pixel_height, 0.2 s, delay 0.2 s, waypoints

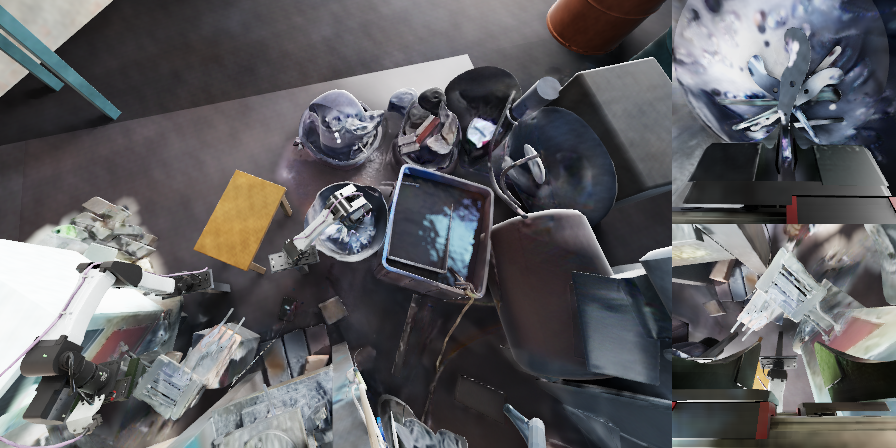R -599 889 -204, 11 88 -46, -97 0 -23, 87. L 78 1437 394, -20 96 18, 71 1 71, 11. Camera 1477, 1 96 27, 100 -1 0

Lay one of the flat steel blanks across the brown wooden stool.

R126376589 L349225080501499500489
